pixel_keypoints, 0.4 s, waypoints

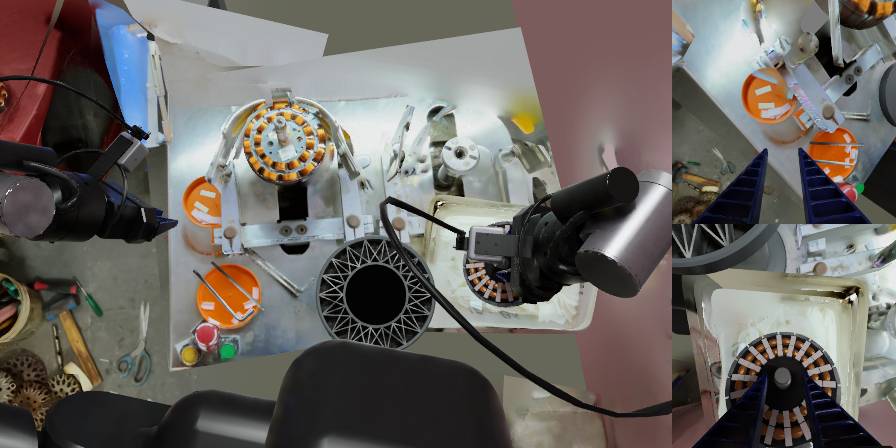R 232 50 889, -29 16 94, 8 -98 19, 37. L -258 -11 957, 47 1 88, 79 45 -42, 33. Camera 1036, 0 -21 -98

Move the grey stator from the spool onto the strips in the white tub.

R734532458677585462678516464 L268486500342500501320479499
